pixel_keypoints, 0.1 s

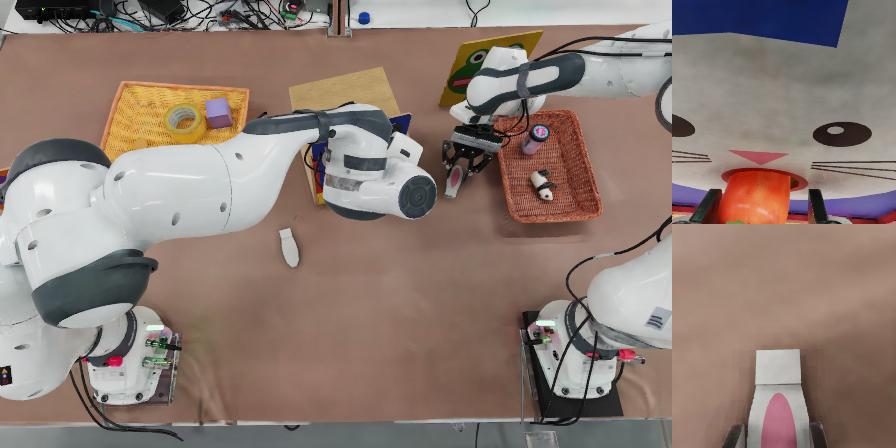R 341 -136 1134, -17 78 61, -94 -31 12, 39. L 63 -140 945, -20 -30 93, 95 -30 10, 52. Camera 1034, -1 -35 -94

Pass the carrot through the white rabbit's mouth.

R635372500622430502616427498 L545438458546411461513425461
